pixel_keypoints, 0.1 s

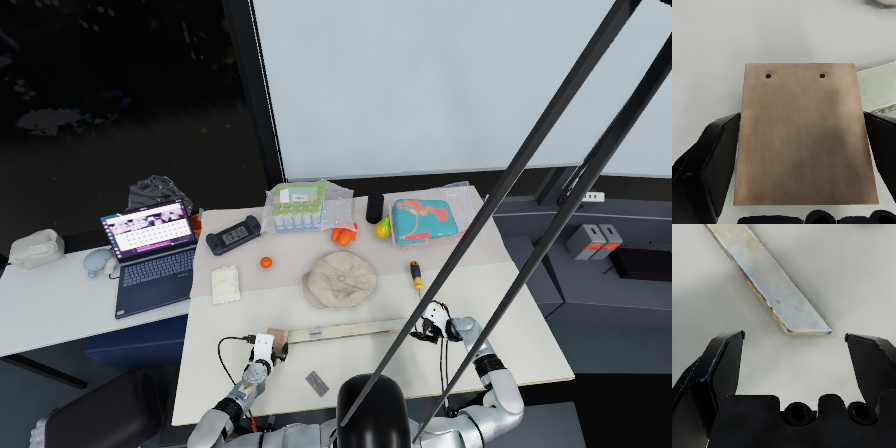R 244 306 976, -65 16 75, 47 -68 56, 59. L -186 360 975, 14 -25 96, 99 12 -11, 67. Camera 1034, -2 -63 -77

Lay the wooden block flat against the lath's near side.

R616654500575669497585631503 L438721497462683499438679497
